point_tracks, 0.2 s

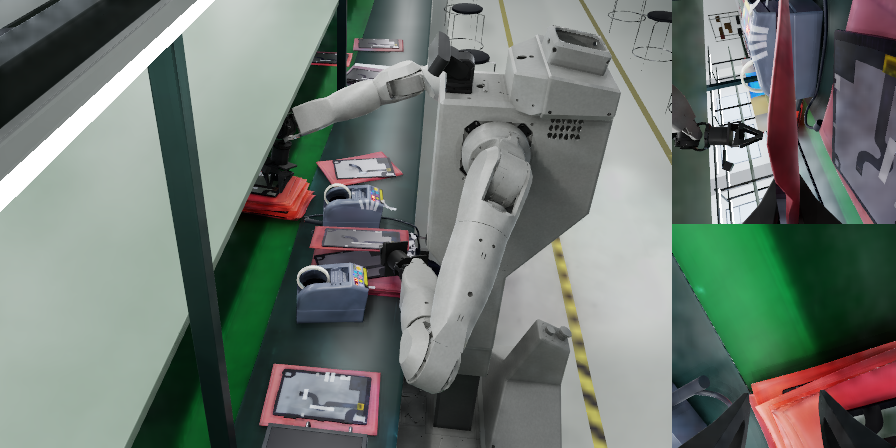R -202 -122 2219, -16 91 39, -84 -33 42, 43. L 139 71 1950, -35 -32 88, -5 95 32, 7. Camera 1313, 0 -83 -56
0: (280.3, 153.5, 2.172)
1: (283.1, 190.5, 2.206)
2: (268.0, 184.6, 2.232)
10: (401.0, 263.3, 1.844)
11: (382.9, 252.5, 1.954)
12: (383.6, 243.9, 1.946)

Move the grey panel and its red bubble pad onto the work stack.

0: (280.2, 153.5, 2.172)
1: (283.1, 190.5, 2.206)
2: (267.9, 184.6, 2.232)
10: (398.1, 272.4, 1.863)
11: (380.0, 261.5, 1.973)
12: (380.6, 255.1, 1.967)
